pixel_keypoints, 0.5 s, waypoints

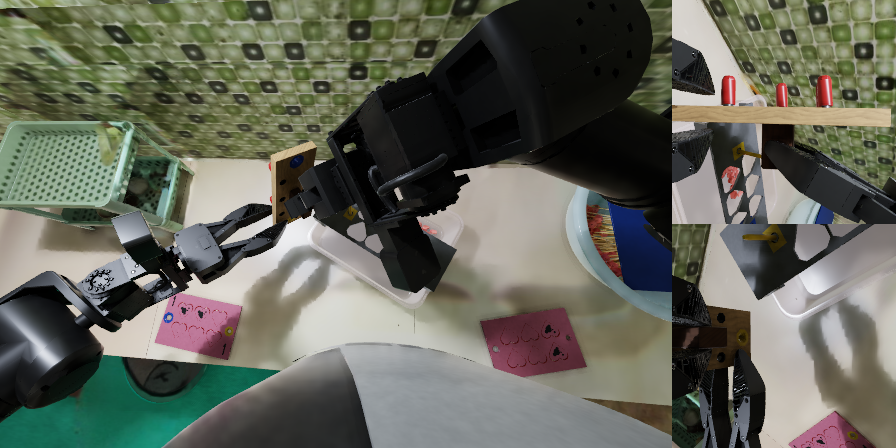R -56 -32 419, -45 12 89, -78 43 -45, 18. L -109 -12 472, 77 -44 46, 60 73 -31, 29. Camera 607, -6 -26 -96

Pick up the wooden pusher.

R498443495470469485460476503 L357553462433521465417487470
